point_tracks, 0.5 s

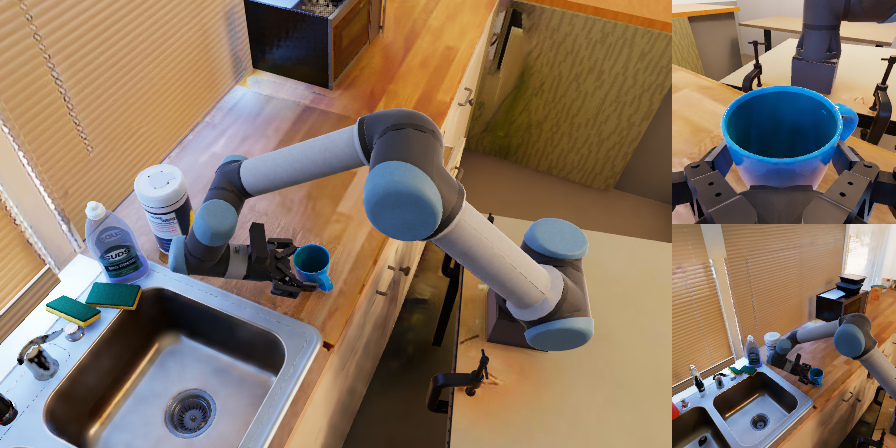R -55 102 1178, 90 14 41, 18 74 -65, 85. Camera 1268, 0 -66 -75
0: (259.4, 264.0, 1.128)
1: (307.8, 251.5, 1.212)
2: (315.0, 289.2, 1.144)

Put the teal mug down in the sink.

0: (259.2, 263.6, 1.125)
1: (309.1, 259.6, 1.193)
2: (313.1, 279.2, 1.158)
